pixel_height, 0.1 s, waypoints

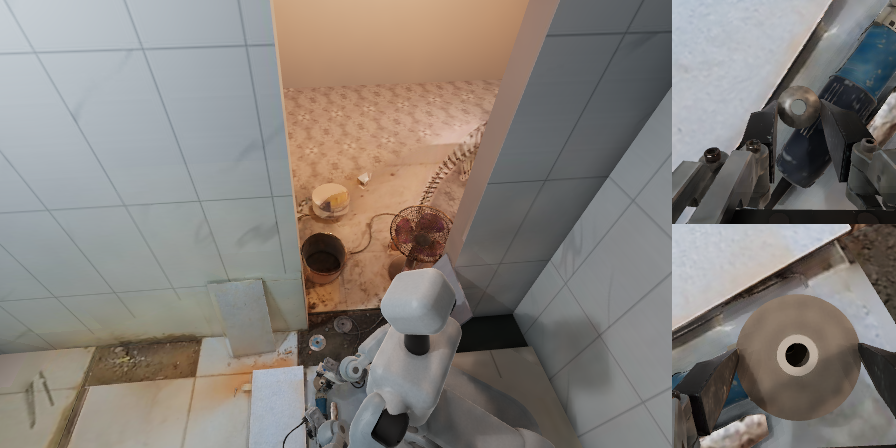R -63 1656 602, -42 89 16, 35 0 94, 78. L -100 1634 424, -29 89 35, 77 0 64, 27. Camera 1768, 0 72 70, 100 0 0

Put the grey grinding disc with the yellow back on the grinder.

R321383111501499501484 L312424134500500500485
